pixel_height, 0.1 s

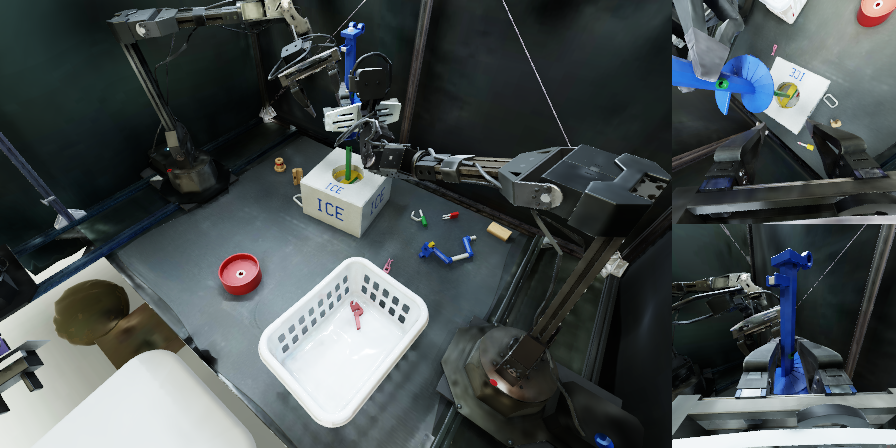R 29 302 686, -21 -23 95, 98 -1 21, 20. L -25 381 748, 36 83 -43, -92 39 -2, 61. Camera 654, 0 73 68, 100 0 0

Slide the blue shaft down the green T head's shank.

R352094332499503501480 L326107274500500500501
